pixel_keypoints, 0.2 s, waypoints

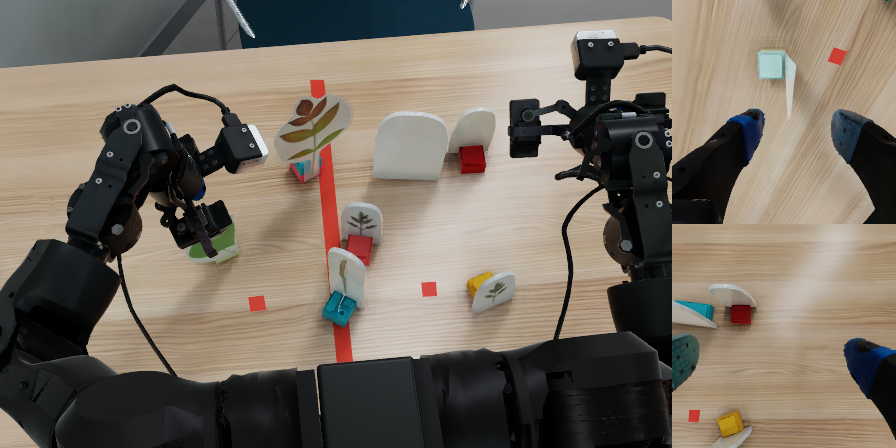R 258 -122 1063, -5 -28 96, 100 -6 4, 92. L -146 -12 1074, 19 30 93, 44 83 -36, 45. Camera 1120, 0 -44 -90

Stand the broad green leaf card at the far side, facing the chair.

R765367500679341500782332500 L330424500374515501355448500
